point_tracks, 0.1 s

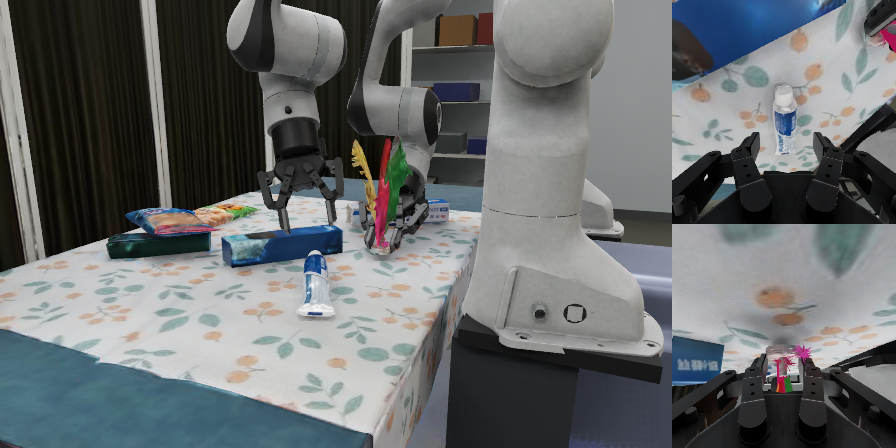R 83 28 884, -31 74 -59, 92 8 -38, 35. L -43 -5 774, 16 96 -23, 98 -18 -3, 60. Camera 282, -1 -97 -25
0: (398.3, 192.2, 0.955)
1: (368.1, 238.1, 0.894)
2: (397.5, 240.9, 0.873)
10: (297.1, 149.8, 0.802)
11: (333.5, 216.2, 0.773)
12: (283.3, 225.2, 0.776)

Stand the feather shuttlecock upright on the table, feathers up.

0: (400.9, 194.7, 0.955)
1: (380.5, 241.9, 0.887)
2: (391.4, 243.1, 0.880)
10: (297.1, 149.8, 0.802)
11: (333.5, 216.3, 0.773)
12: (283.3, 225.2, 0.776)
